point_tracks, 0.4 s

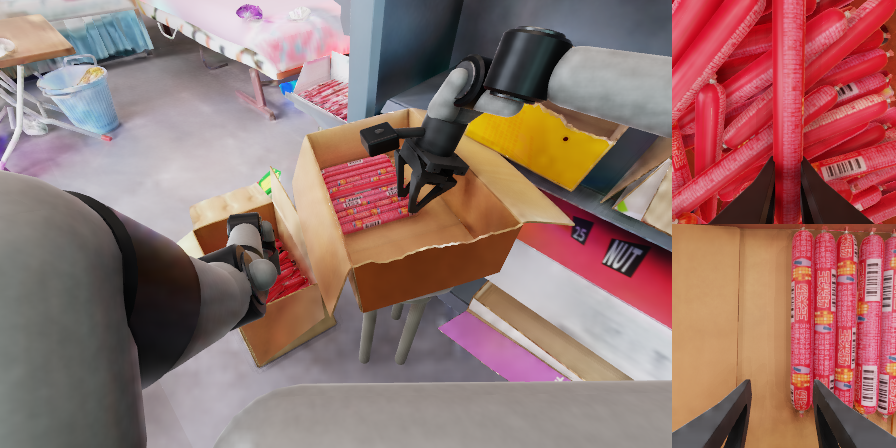R 116 -40 524, -26 77 59, -25 -64 73, 39. L -182 140 849, 1 52 85, 98 -17 9, 14. Base. Camera 864, 0 -69 -72
0: (443.1, 127.2, 0.454)
1: (417.3, 209.9, 0.503)
2: (401.9, 188.0, 0.546)
10: (254.3, 258.6, 0.746)
11: (271.3, 277.5, 0.850)
12: (258.0, 280.0, 0.847)
base: (0.000, 0.000, 0.000)

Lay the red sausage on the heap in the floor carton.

0: (443.0, 127.1, 0.455)
1: (417.5, 209.8, 0.504)
2: (401.9, 187.5, 0.548)
10: (254.4, 258.6, 0.746)
11: (268.8, 278.0, 0.850)
12: (260.7, 279.6, 0.848)
